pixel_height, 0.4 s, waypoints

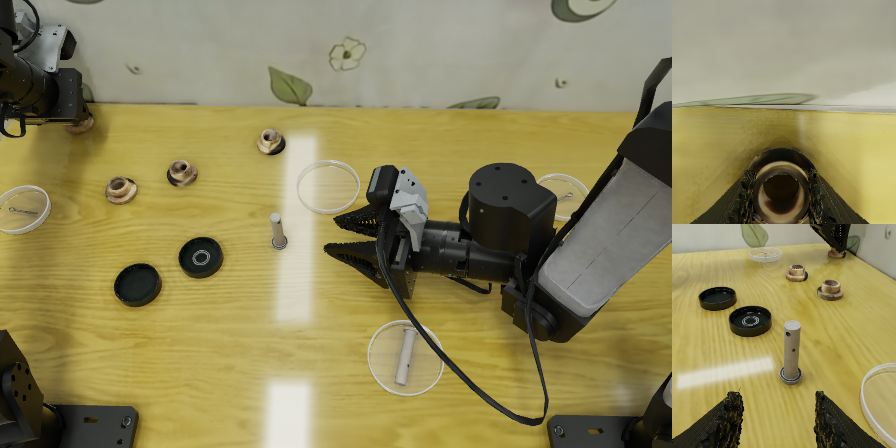R 3 493 298, -93 24 27, 28 1 96, 37. L -385 540 539, 1 87 49, 100 -1 0, 28. Camera 564, 0 84 54, 100 0 0

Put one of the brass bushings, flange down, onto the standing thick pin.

R340236070500500500501 L064096055500500500472
